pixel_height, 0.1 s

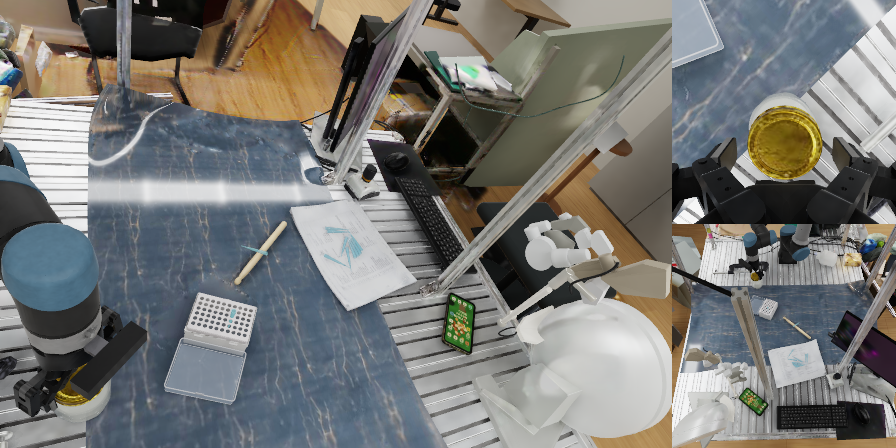R -151 682 249, 0 100 0, -42 0 -91, 85. Camera 782, 25 69 68, 94 -34 0

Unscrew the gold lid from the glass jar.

R078377095500499500490
